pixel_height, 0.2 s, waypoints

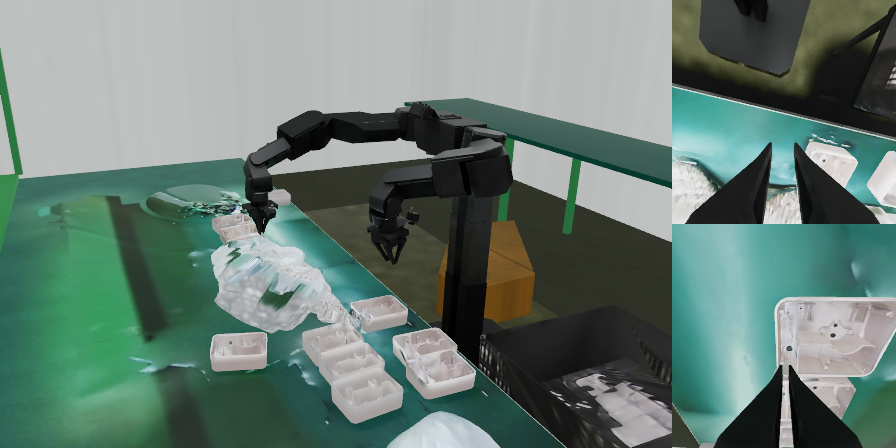R -244 704 1864, 0 100 1, -88 0 -48, 6. L 149 655 1521, 14 99 10, 59 0 -81, 25. Camera 765, 0 34 94, 100 0 0

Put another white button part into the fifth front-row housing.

R259230061499502501494 L391259109500500500501
